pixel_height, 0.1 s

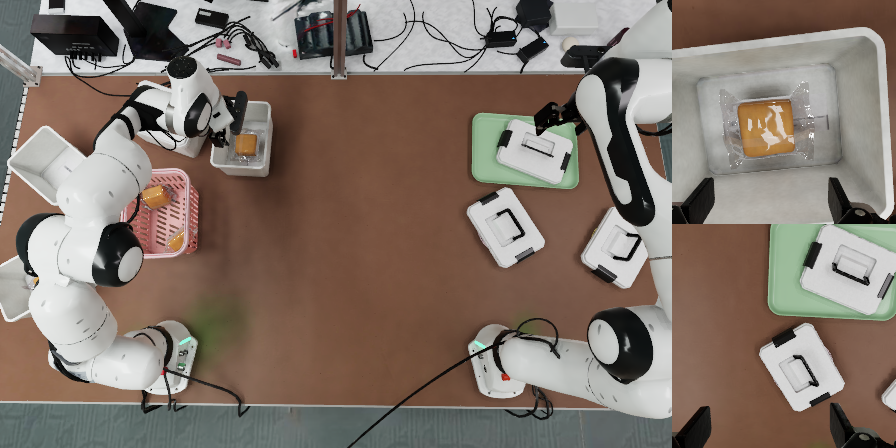R 517 825 381, 1 100 -7, 100 -1 -1, 89. L -339 1137 527, 5 100 -1, -16 0 -99, 87. Camera 1302, 0 98 19, 100 0 0

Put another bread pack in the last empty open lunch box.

R557133477500500500501 L217144179497511490499
